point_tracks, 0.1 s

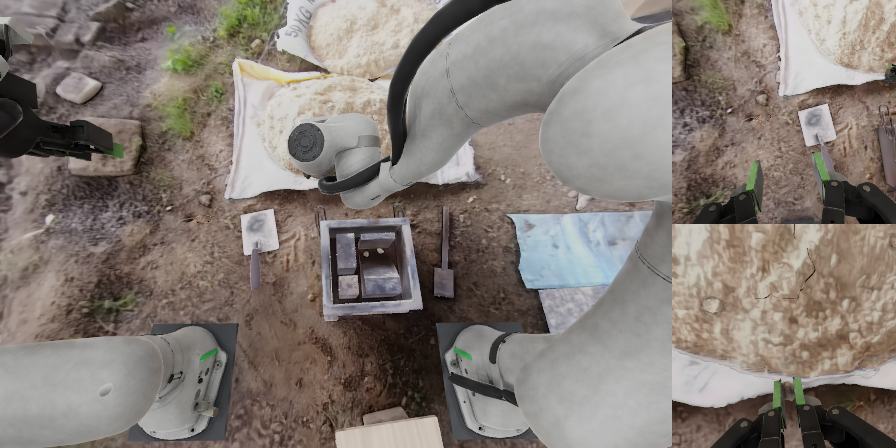R -21 -160 808, 9 -5 99, 98 -20 -10, 13. L -389 -119 441, 6 -2 100, 100 -6 -6, 51. Camera 806, 0 -36 -93
0: (323.5, 164.3, 0.689)
1: (323.9, 172.3, 0.810)
2: (334.4, 170.0, 0.807)
10: (6.9, 127.4, 0.321)
11: (121.0, 150.2, 0.438)
12: (80.1, 153.6, 0.443)

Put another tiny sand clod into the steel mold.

0: (334.0, 166.4, 0.636)
1: (334.1, 178.3, 0.756)
2: (341.1, 176.9, 0.755)
10: (58.6, 147.9, 0.367)
11: (151.9, 170.0, 0.482)
12: (116.1, 175.3, 0.490)
